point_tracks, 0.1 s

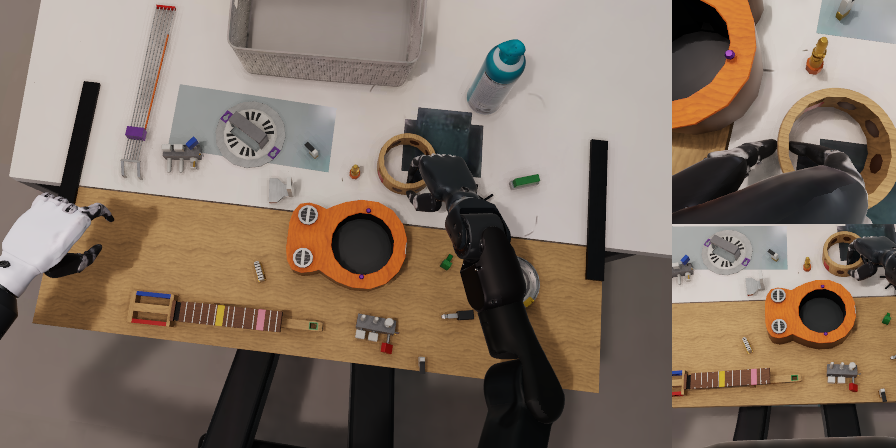R 128 -65 1042, -50 19 84, -4 -98 20, 9, tips -16 99 166, -15 135 175, -33 104 137, -39 104 115, -53 104 115. L -349 18 877, 52 20 83, 46 -89 -7, 41, tips 42 103 149, 42 168 146, 50 116 106, 63 116 91, 86 113 82. Camera 1038, 0 -20 -98
0: (454.4, 169.1, 0.941)
1: (409.1, 195.3, 1.039)
2: (408.1, 179.4, 1.045)
3: (-0.016, 0.099, 0.166)
4: (-0.015, 0.135, 0.175)
5: (-0.033, 0.104, 0.137)
6: (-0.039, 0.104, 0.115)
7: (-0.053, 0.104, 0.115)
10: (24.0, 219.4, 0.777)
11: (110.0, 217.7, 0.875)
12: (92.5, 254.0, 0.879)
13: (0.042, 0.103, 0.149)
14: (0.042, 0.168, 0.146)
15: (0.050, 0.116, 0.106)
16: (0.063, 0.116, 0.091)
17: (0.086, 0.113, 0.082)

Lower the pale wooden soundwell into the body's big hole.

0: (456.6, 166.4, 0.925)
1: (410.2, 190.7, 1.024)
2: (409.5, 179.6, 1.028)
10: (24.2, 219.5, 0.777)
11: (110.8, 216.5, 0.875)
12: (92.1, 255.2, 0.879)
